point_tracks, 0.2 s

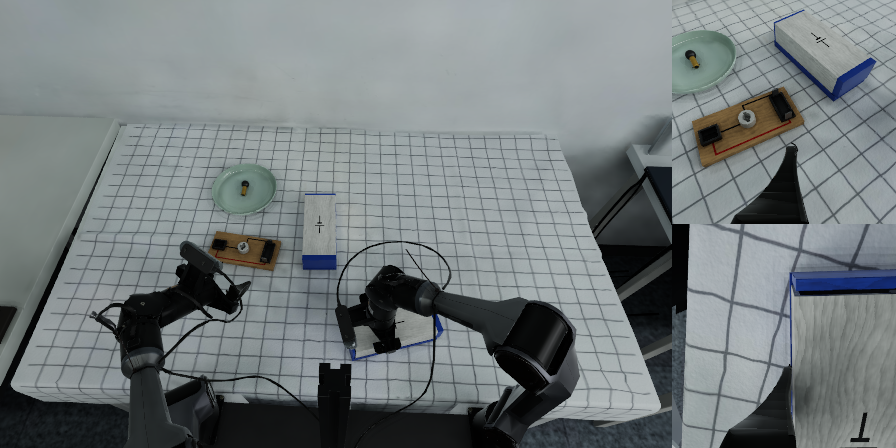R 91 234 906, 1 55 83, -24 -81 54, 82. L -215 109 840, 44 -18 88, 82 48 -31, 70. Camera 928, 1 -56 -83
0: (381.5, 309.0, 0.806)
1: (384.2, 352.2, 0.878)
2: (370.6, 308.6, 0.933)
10: (186.7, 296.8, 0.735)
11: (247.8, 288.5, 0.826)
12: (215.3, 265.5, 0.854)

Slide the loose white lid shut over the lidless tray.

0: (380.6, 309.2, 0.807)
1: (382.1, 350.1, 0.881)
2: (369.8, 311.6, 0.931)
10: (186.8, 296.8, 0.735)
11: (247.7, 288.6, 0.826)
12: (215.4, 265.7, 0.854)
